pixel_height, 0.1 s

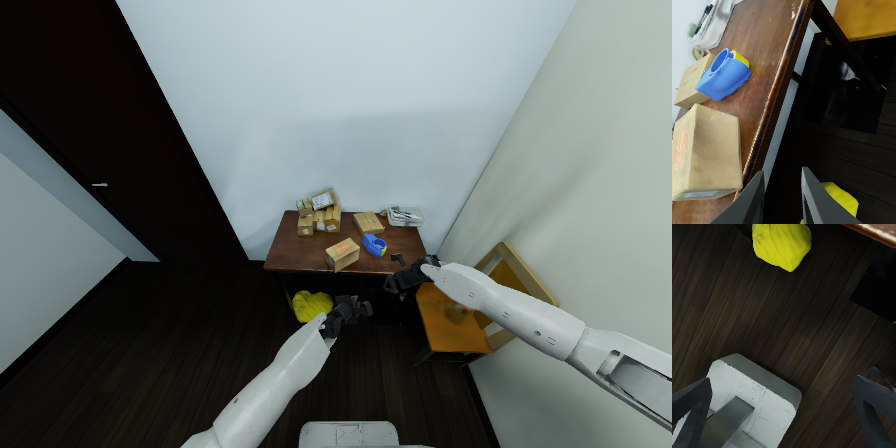R 242 725 414, -39 90 20, 86 27 43, 89. L 82 753 360, 54 52 67, 27 64 -72, 22. Base. Camera 932, 0 67 74, 100 0 0

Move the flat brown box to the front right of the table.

R394285206500500500500 L356300179500500500501 B510501499
